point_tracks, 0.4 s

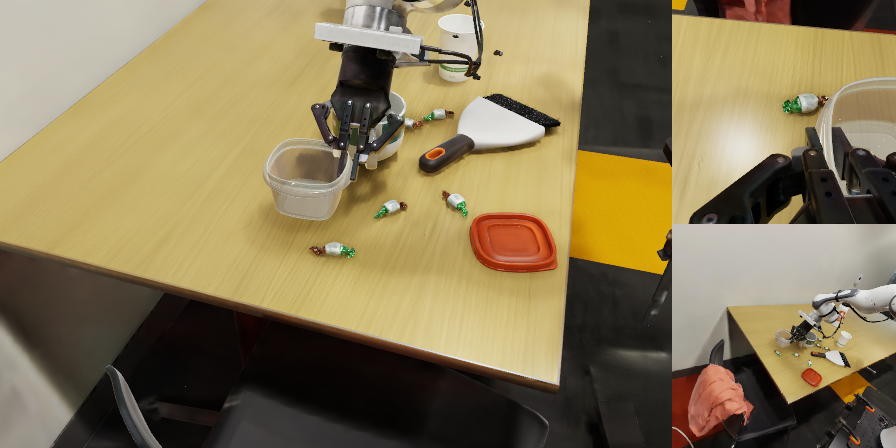R 17 -73 876, -18 98 -3, -97 -17 16, 14. Camera 598, 0 -77 -64
0: (363.6, 85.9, 0.880)
1: (360.1, 172.9, 0.874)
2: (336.4, 169.1, 0.879)

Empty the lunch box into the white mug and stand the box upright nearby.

0: (363.2, 98.3, 0.889)
1: (354.2, 183.9, 0.885)
2: (340.3, 181.4, 0.889)
